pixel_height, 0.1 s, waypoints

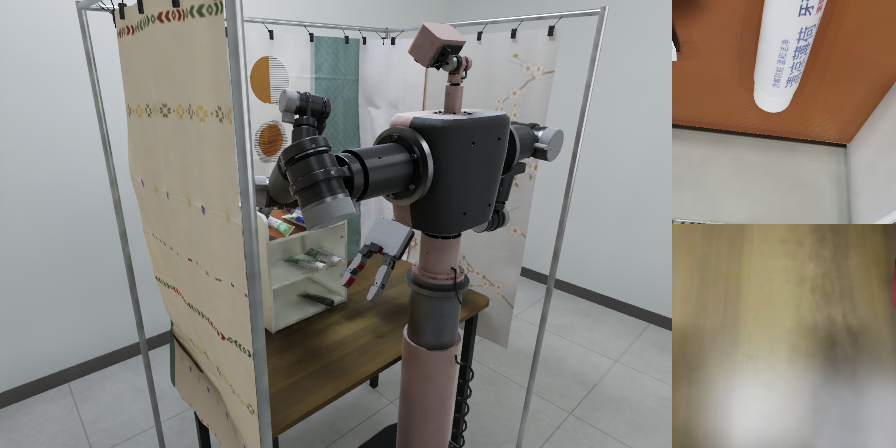R 72 683 1226, -51 75 -42, -64 -1 77, 106. L -197 441 1295, -39 83 39, -68 3 -74, 106. Camera 805, 0 34 94, 100 0 0

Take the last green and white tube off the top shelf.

R358292121500500500501 L276215365500500499500
